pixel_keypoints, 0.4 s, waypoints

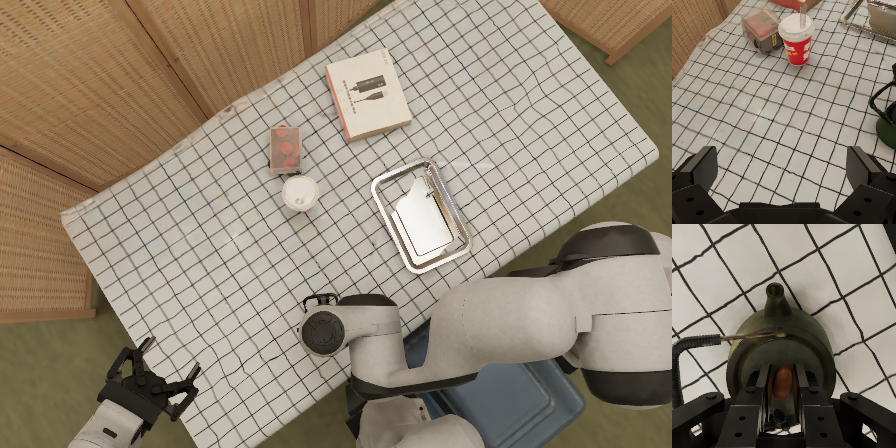R -24 230 1099, -1 17 99, 7 98 -17, 15. L -291 234 867, 29 -54 79, 85 52 4, 85. Camera 1198, 0 -15 -99

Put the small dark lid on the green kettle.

R489656500489643499490659501 L298778500364716500314671500
